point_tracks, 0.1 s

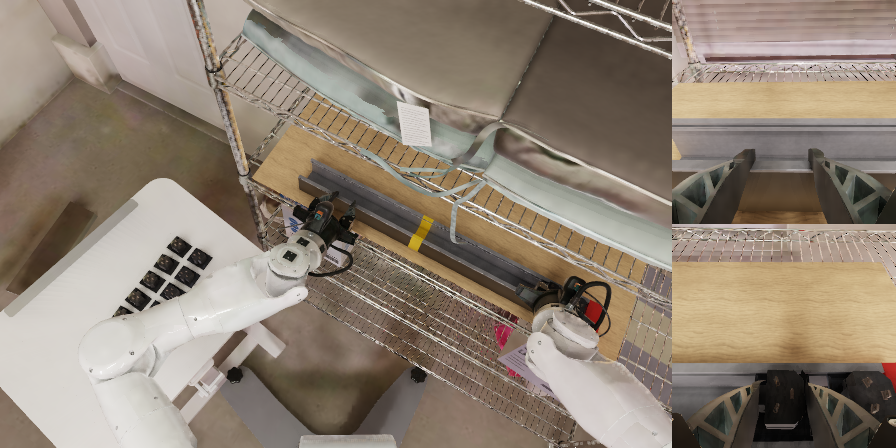R 439 141 1007, 34 -25 91, 86 47 -20, 30. L 17 -46 1093, 44 -56 70, 87 44 -20, 44. Camera 1206, 2 -43 -90
0: (553.0, 317.2, 0.898)
1: (538.2, 286.7, 1.012)
2: (561.3, 298.7, 1.002)
10: (318.6, 234.5, 1.009)
11: (356.4, 209.6, 1.087)
12: (331.1, 197.1, 1.099)

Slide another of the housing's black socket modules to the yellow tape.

0: (534.7, 308.1, 0.906)
1: (522.1, 278.9, 1.019)
2: (544.2, 290.3, 1.010)
10: (318.0, 238.1, 1.019)
11: (355.1, 214.6, 1.099)
12: (330.1, 202.2, 1.112)
